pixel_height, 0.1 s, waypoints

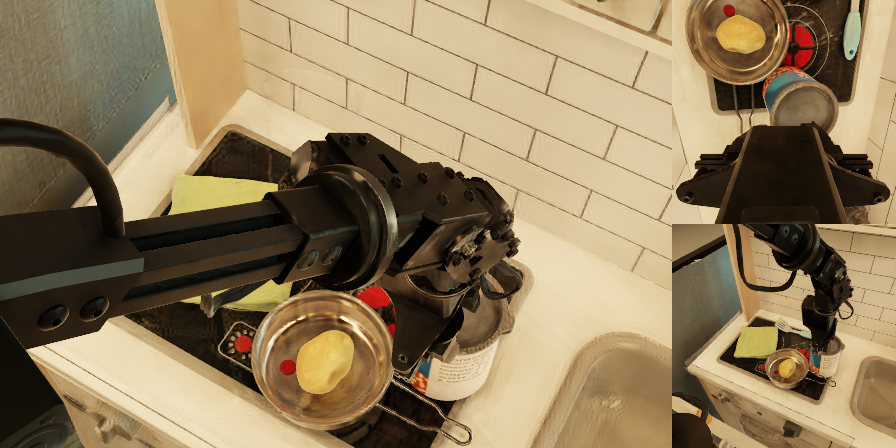R 65 532 261, 10 98 16, 50 -19 85, 24. Camera 651, 0 85 52, 100 0 0

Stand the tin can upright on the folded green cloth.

R440320117498500502499
